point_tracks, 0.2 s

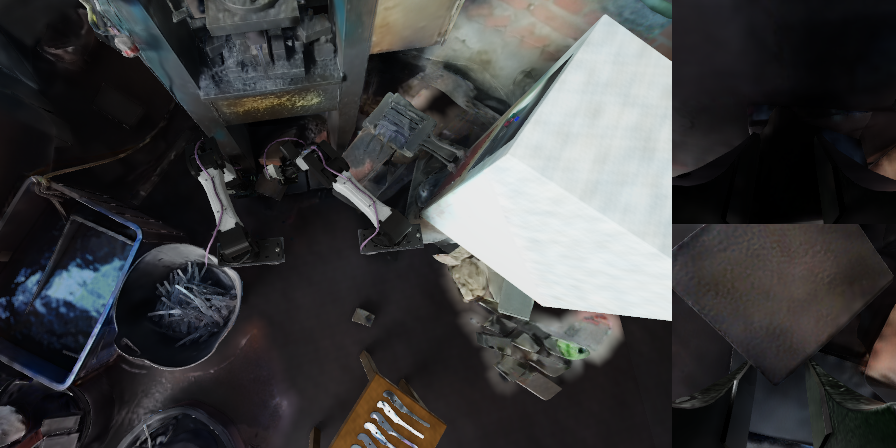R -245 -205 1264, -68 32 66, -37 -92 7, 39. L -385 -171 1302, 2 4 100, -15 -99 4, 44. Camera 1323, 4 -18 -98
0: (298.8, 168.6, 1.185)
1: (286.2, 186.1, 1.262)
2: (281.6, 174.6, 1.266)
10: (247.8, 184.1, 1.182)
11: (255.5, 182.2, 1.303)
12: (257.3, 195.1, 1.300)

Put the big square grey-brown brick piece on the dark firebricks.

0: (294.2, 166.7, 1.175)
1: (280.2, 183.5, 1.248)
2: (275.6, 172.9, 1.248)
10: (252.2, 185.8, 1.186)
11: (262.3, 184.9, 1.307)
12: (263.3, 195.8, 1.304)
